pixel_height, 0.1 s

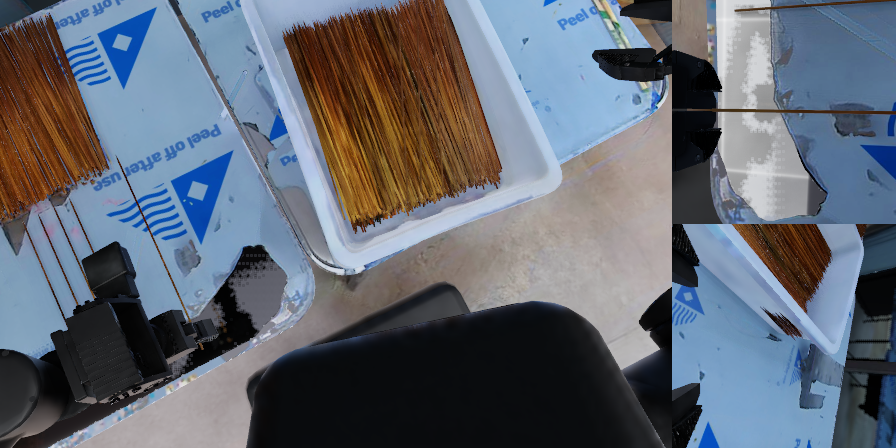R 412 636 431, -67 59 45, 58 4 82, 82. L -214 726 -36, 7 100 0, 88 -6 47, 2. Camera 823, 0 98 20, 100 0 0

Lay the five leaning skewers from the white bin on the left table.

L184345083498499503498
